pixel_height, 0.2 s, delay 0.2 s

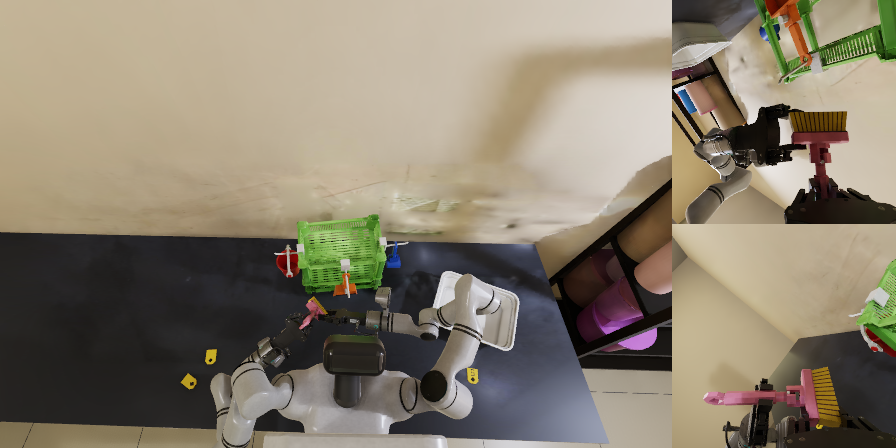R -44 1103 369, -97 15 16, 22 76 61, 38. L -89 1045 341, 76 -33 55, -64 -37 67, 15. Camera 1422, -1 84 54, 100 1 0

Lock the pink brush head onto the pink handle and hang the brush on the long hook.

R325315320500500500462 L310317370500500500485
